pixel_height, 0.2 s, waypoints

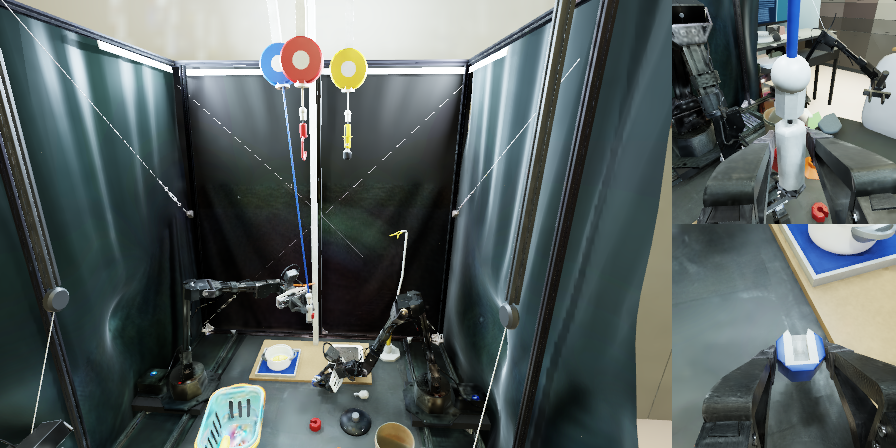R -68 964 1065, -84 46 29, 33 -1 95, 36. L -96 655 1081, 66 3 -75, -75 -4 -66, 21. Camera 1026, 0 28 96, 100 -1 0

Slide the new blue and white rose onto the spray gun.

R316372101501507502464 L308322338500513501479
